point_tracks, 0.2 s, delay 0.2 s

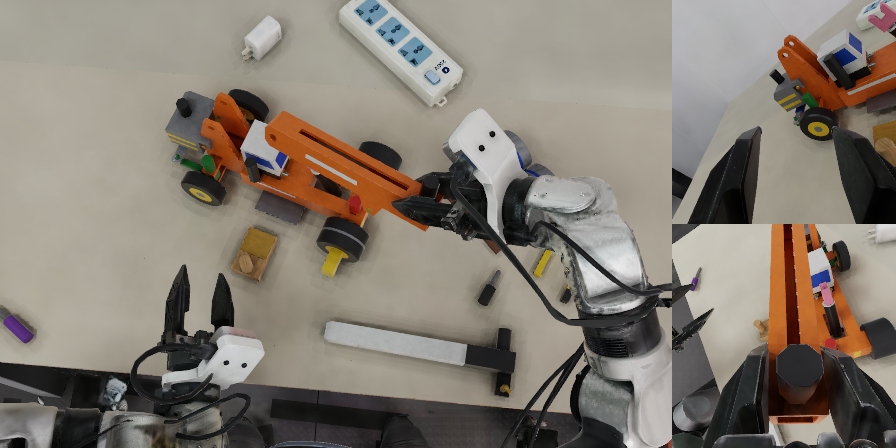R 73 -25 766, -77 -12 63, 54 -66 53, 26. L -136 59 830, -1 -93 38, 75 24 61, 40. Camera 935, 0 -32 -95
0: (526.7, 212.2, 0.691)
1: (399.9, 213.6, 0.754)
2: (423.2, 182.9, 0.779)
10: (198.6, 396.7, 0.785)
11: (228.9, 286.0, 0.849)
12: (179.4, 274.5, 0.812)

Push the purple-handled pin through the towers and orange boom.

0: (526.7, 212.1, 0.691)
1: (403.9, 208.4, 0.758)
2: (419.4, 187.9, 0.775)
10: (178.6, 411.0, 0.797)
11: (174.4, 302.0, 0.864)
12: (118.4, 312.8, 0.836)
